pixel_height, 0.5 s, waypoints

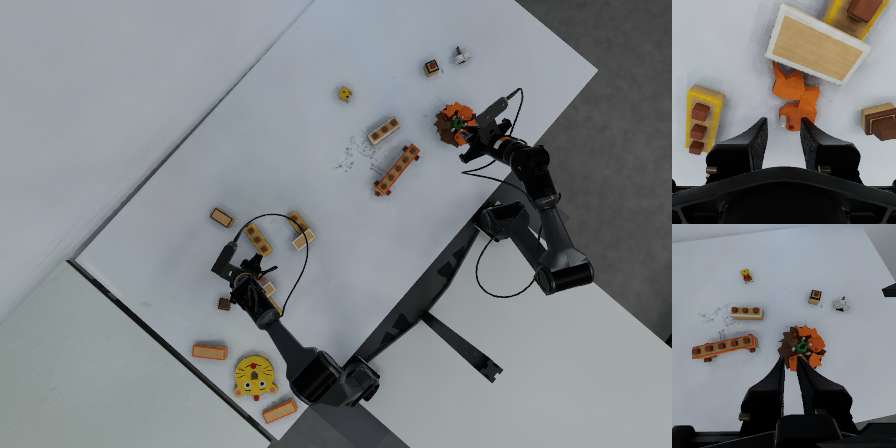R 328 1171 277, -36 82 44, 77 0 63, 15. L -258 1304 -81, -23 96 13, -49 0 -87, 33. Camera 1340, 0 100 4, 100 0 0

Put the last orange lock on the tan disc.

R468133169500500500500 L245274019499499499499
